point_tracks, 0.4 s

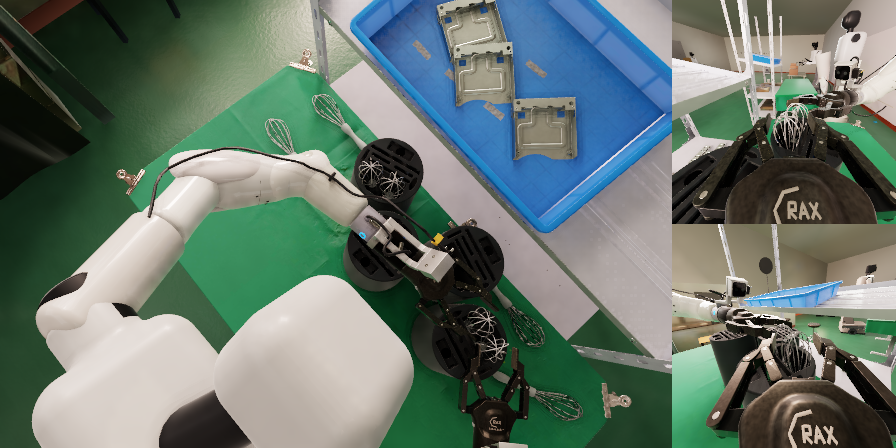R 299 234 820, 11 -99 10, 99 11 0, 65. L 276 185 827, 75 65 -8, -66 73 -18, 66. Camera 1109, 0 -20 -98
0: (492.1, 416.7, 0.808)
1: (473.7, 347.5, 0.820)
2: (519.4, 352.4, 0.820)
10: (433.9, 280.3, 0.837)
11: (469.4, 340.8, 0.819)
12: (496.8, 305.2, 0.835)

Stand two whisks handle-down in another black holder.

0: (493.6, 418.7, 0.804)
1: (474.5, 349.3, 0.815)
2: (520.6, 353.7, 0.816)
10: (429.5, 277.9, 0.831)
11: (465.4, 339.2, 0.810)
12: (493.4, 303.4, 0.826)
